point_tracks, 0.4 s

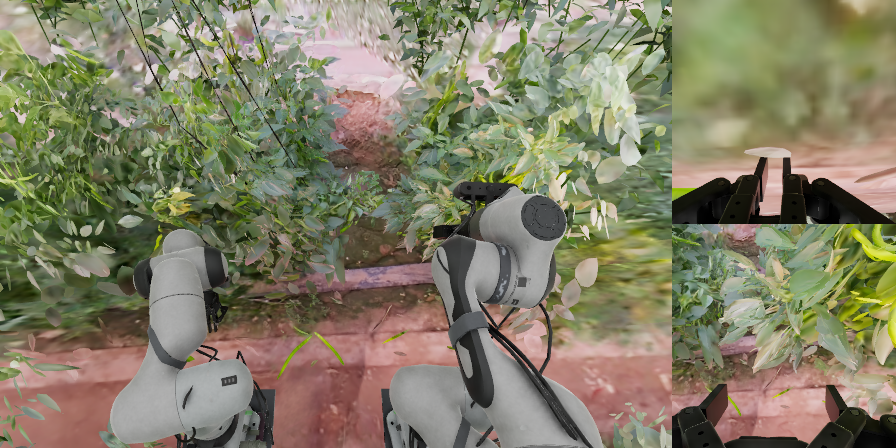R 287 28 918, -4 10 99, 100 4 4, 88. L -474 402 1508, 6 97 25, 100 -6 1, 17. Camera 1509, 2 -54 -84
0: (479.1, 231.6, 0.799)
1: (435.5, 235.0, 0.916)
2: (481.0, 236.9, 0.920)
10: (208.8, 299.8, 1.478)
11: (217.8, 328.1, 1.508)
12: (208.2, 328.7, 1.507)

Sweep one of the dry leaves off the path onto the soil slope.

0: (479.1, 231.6, 0.799)
1: (435.4, 235.0, 0.916)
2: (481.0, 236.9, 0.920)
10: (207.6, 298.3, 1.483)
11: (215.5, 326.8, 1.513)
12: (205.9, 327.1, 1.512)
